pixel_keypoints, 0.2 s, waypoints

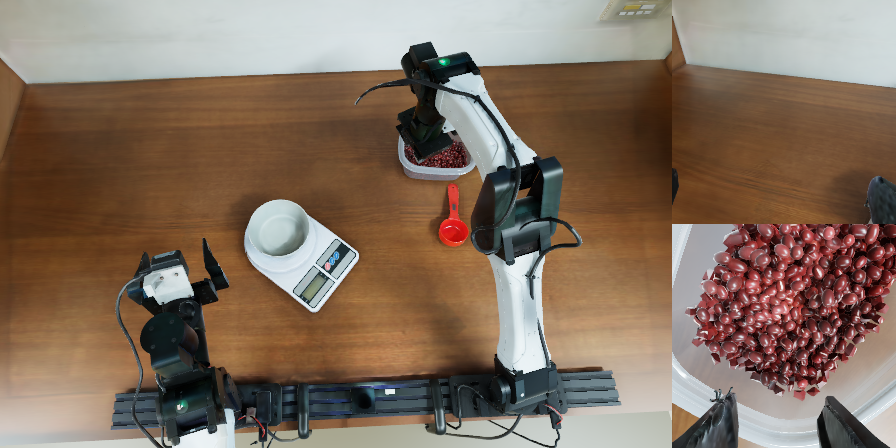R 165 -152 908, -2 32 95, 46 84 -28, 33. L -264 49 729, -29 -82 50, 96 -27 11, 95. Camera 864, 0 -39 -92

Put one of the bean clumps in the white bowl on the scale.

R594348523577383518588410519 L349643490375526488305555487
